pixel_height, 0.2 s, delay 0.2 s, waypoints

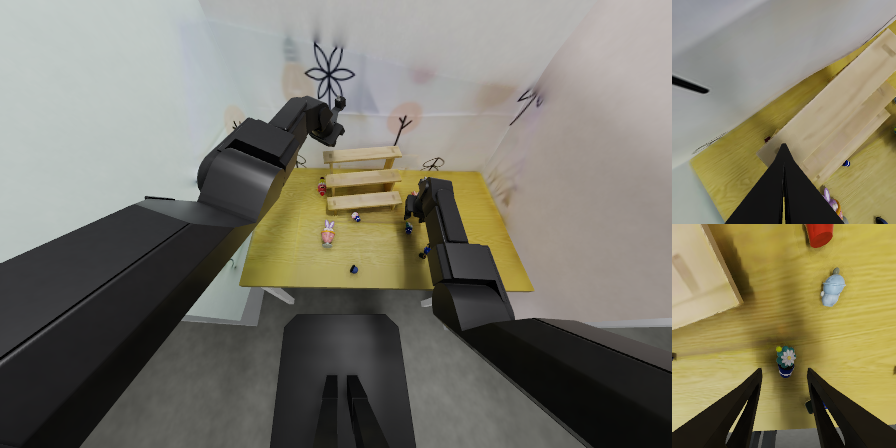R 279 583 357, -3 100 3, 98 4 -20, 50. L -9 434 575, 29 88 38, 80 0 -60, 0. Base. Camera 642, 0 87 50, 100 0 0

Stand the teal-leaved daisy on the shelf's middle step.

R413219050501500500499 L333144209500500499500 B500500500
